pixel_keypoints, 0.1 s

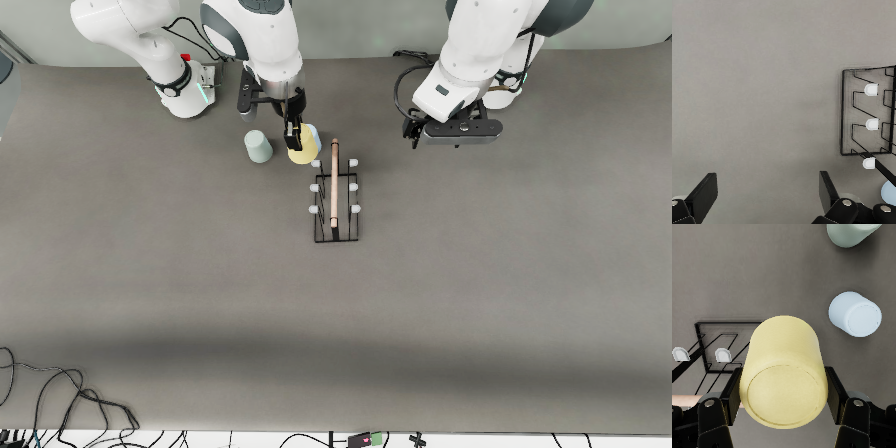R -93 -217 817, 6 36 93, 1 -93 36, 67. L 209 -168 697, 4 34 94, -100 1 4, 85. Camera 936, -4 -34 -94

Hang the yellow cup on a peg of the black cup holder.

R464332495470391507471368488 L614325500575383500622381500
